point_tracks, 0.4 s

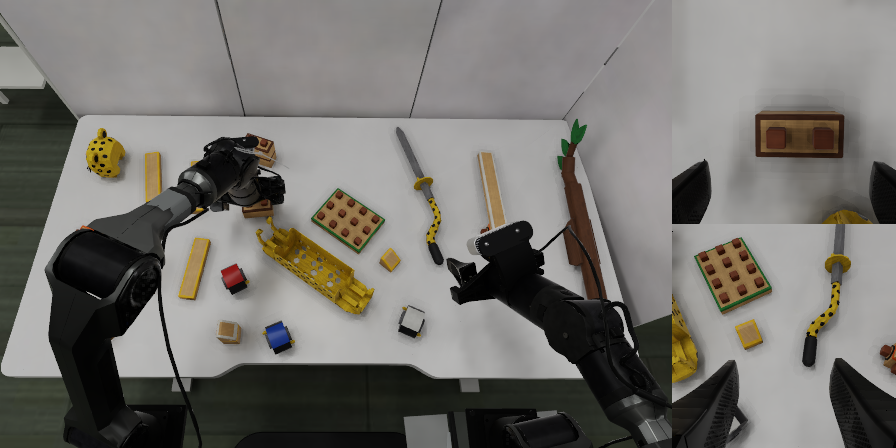R 208 54 688, -31 -27 91, 91 -36 21, 51. L -171 -46 880, -6 22 97, 99 -12 9, 87. Camera 856, 2 -43 -90
0: (523.5, 289.6, 0.578)
1: (450.0, 267.2, 0.680)
2: (488.7, 249.8, 0.695)
10: (241.6, 182.7, 0.763)
11: (277.3, 198.1, 0.885)
12: (223.4, 204.2, 0.876)

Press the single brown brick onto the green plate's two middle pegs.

0: (523.7, 289.4, 0.578)
1: (450.1, 267.2, 0.680)
2: (488.8, 249.8, 0.695)
10: (242.8, 182.4, 0.769)
11: (278.6, 196.8, 0.891)
12: (224.7, 203.1, 0.882)
